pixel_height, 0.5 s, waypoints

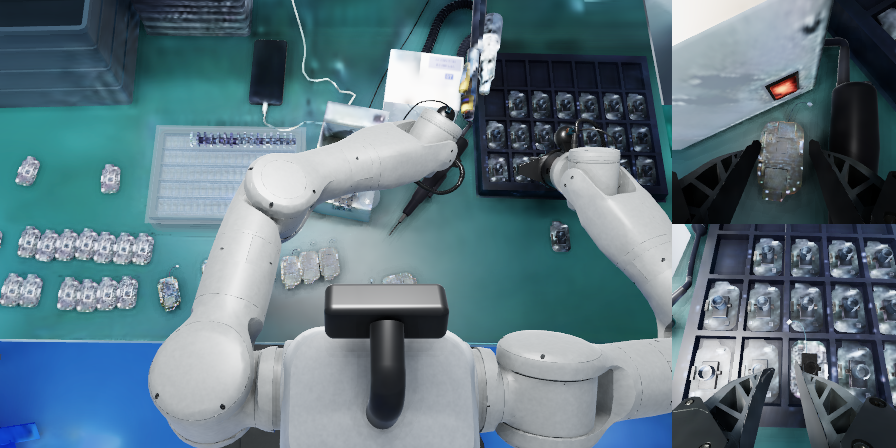R 419 1132 514, 0 87 50, 100 0 0, 24. L 193 1168 575, 12 90 43, 85 13 -52, 48. Camera 1195, 0 95 32, 100 0 0

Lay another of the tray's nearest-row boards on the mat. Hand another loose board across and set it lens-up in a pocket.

R526168040500497500476 L425145019494500501479
